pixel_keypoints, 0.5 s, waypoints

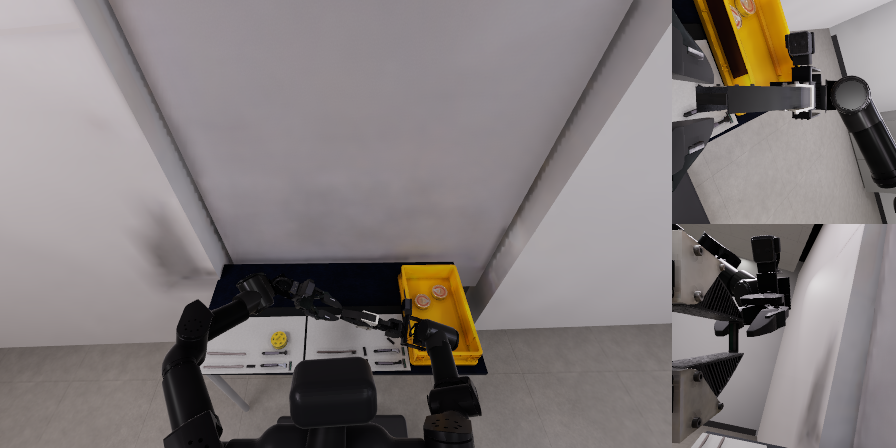R 31 341 1148, -97 -26 3, -11 49 87, 38. L 5 331 1142, 86 45 25, -28 82 -50, 31. Camera 1398, -4 -69 -73

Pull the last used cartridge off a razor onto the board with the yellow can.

R539648500508634514508636486 L476615502503642505506626500
